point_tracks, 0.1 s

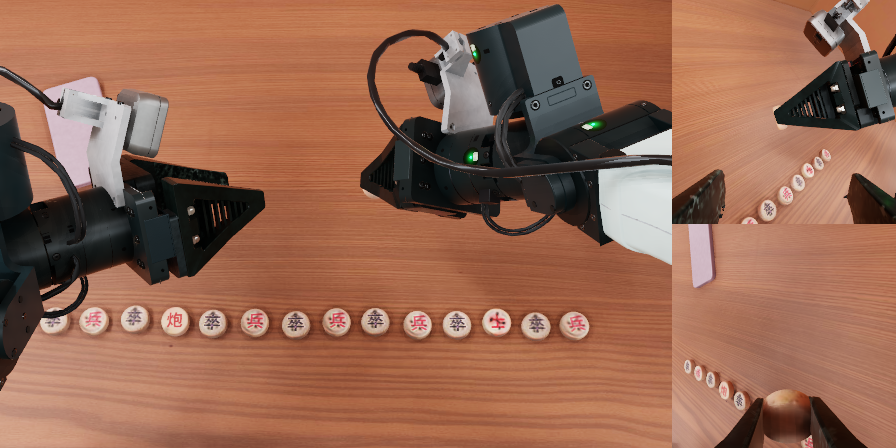R 41 -39 665, -63 5 78, 78 12 62, 23. L -82 -24 583, 83 -28 49, 55 26 -79, 55. Camera 707, 0 -44 -90
0: (491.3, 164.7, 0.572)
1: (364.6, 175.8, 0.652)
2: (400.8, 183.3, 0.678)
10: (72.3, 236.6, 0.525)
11: (251.8, 203.8, 0.554)
12: (208.0, 181.2, 0.613)

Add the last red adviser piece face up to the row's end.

0: (543.5, 204.3, 0.542)
1: (382.3, 192.4, 0.586)
2: (390.8, 202.4, 0.603)
10: (91.0, 244.8, 0.527)
11: (272.9, 250.7, 0.523)
12: (252.9, 184.5, 0.578)
